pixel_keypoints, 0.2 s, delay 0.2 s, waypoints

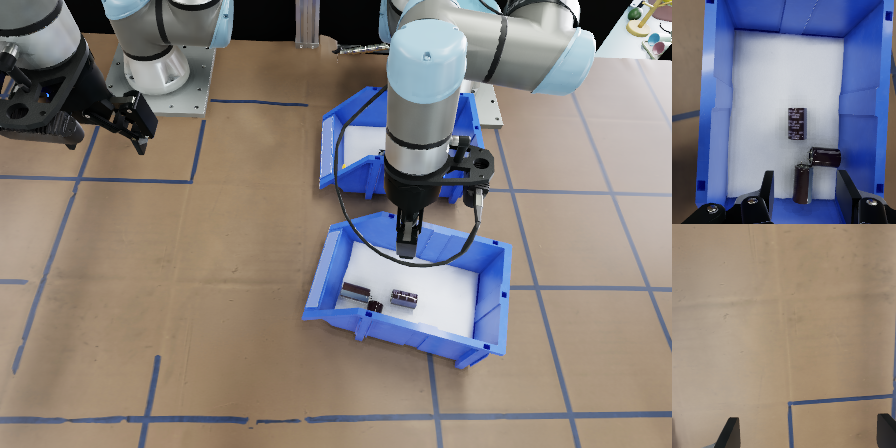R -307 -103 587, -9 42 90, -100 -8 -6, 88. L 110 25 664, 8 62 78, -20 77 -60, 47. Camera 805, 7 -50 -87

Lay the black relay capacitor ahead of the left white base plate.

L575474552568575545573520546
